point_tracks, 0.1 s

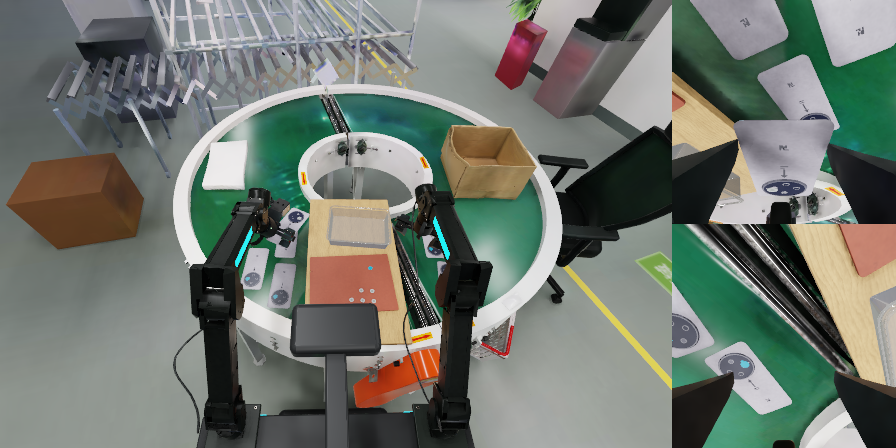R 271 51 1015, 5 44 90, -87 -42 25, 83. L -187 37 1003, 20 26 95, -88 -37 29, 74. Camera 922, 2 -64 -76
0: (424.9, 223.4, 0.908)
1: (431.8, 246.0, 1.002)
2: (402.8, 232.6, 1.028)
10: (264.0, 226.1, 0.890)
11: (267.7, 229.9, 1.017)
12: (291.2, 240.7, 0.990)

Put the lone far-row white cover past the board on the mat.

0: (432.3, 222.8, 0.921)
1: (438.2, 242.2, 1.022)
2: (408.5, 231.4, 1.041)
10: (257.9, 220.7, 0.905)
11: (262.2, 225.1, 1.029)
12: (282.8, 232.1, 1.012)
